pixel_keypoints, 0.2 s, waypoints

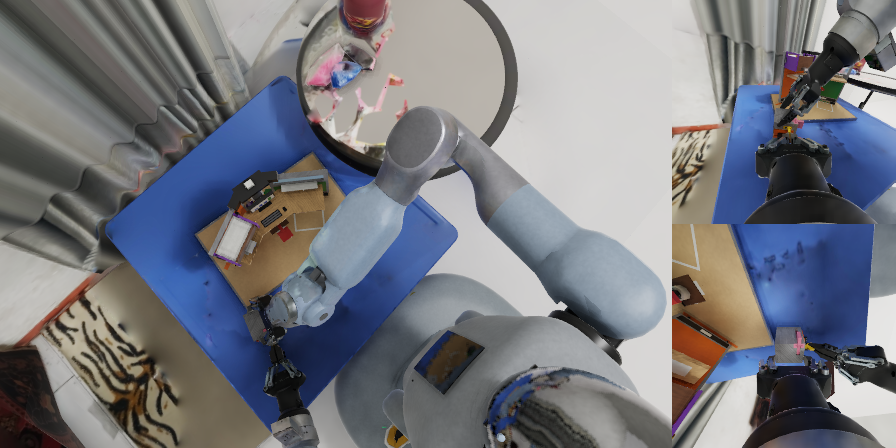R -183 230 1208, -46 33 83, 41 90 -14, 64. L -141 270 1215, -30 -73 62, 91 -41 -5, 5. Camera 1304, 0 -15 -99

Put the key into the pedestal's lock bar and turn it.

R439637500417639498424665502 L458743501442674503435679498
